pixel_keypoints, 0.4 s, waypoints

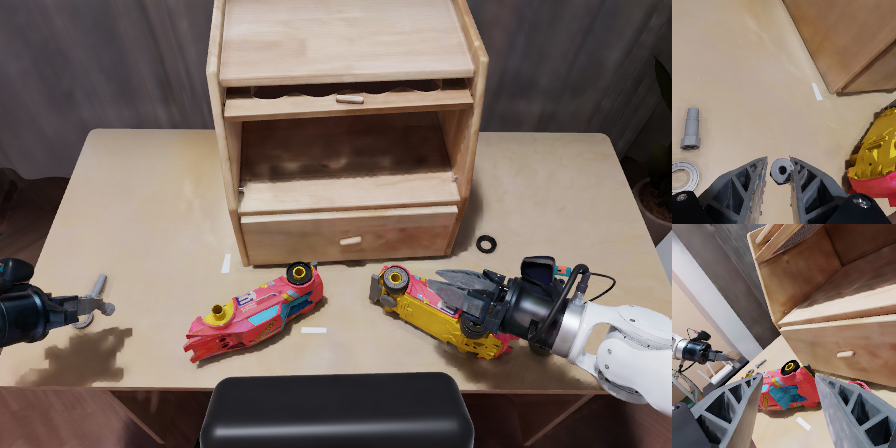R 150 84 736, -88 -31 37, 45 -25 86, 38. L -380 124 809, 47 -4 88, 88 0 -47, 14. Camera 853, 1 -58 -81

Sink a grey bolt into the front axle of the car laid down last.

R633638493555564456559564475 L238643486322599464315601462
